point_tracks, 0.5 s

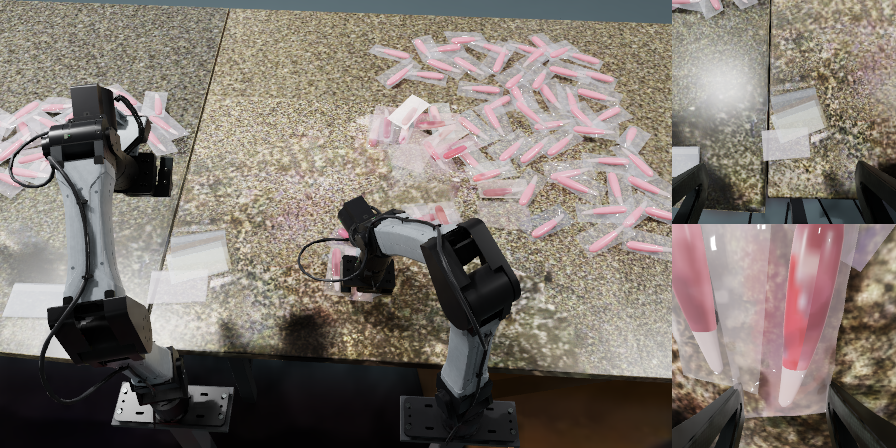R 49 137 1232, -16 53 83, 99 7 14, 55. L -335 -68 1029, 1 15 99, 100 2 -1, 98. Camera 1102, 0 -58 -81
0: (372.4, 263.3, 1.132)
1: (341.9, 290.1, 1.226)
2: (378.0, 292.2, 1.237)
10: (112.7, 167.3, 0.910)
11: (173.7, 185.0, 1.028)
12: (104.6, 183.4, 1.030)

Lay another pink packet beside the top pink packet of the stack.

0: (374.9, 242.7, 1.095)
1: (342.9, 268.8, 1.192)
2: (376.8, 271.0, 1.204)
10: (112.7, 167.4, 0.910)
11: (173.7, 185.0, 1.028)
12: (104.6, 183.4, 1.030)
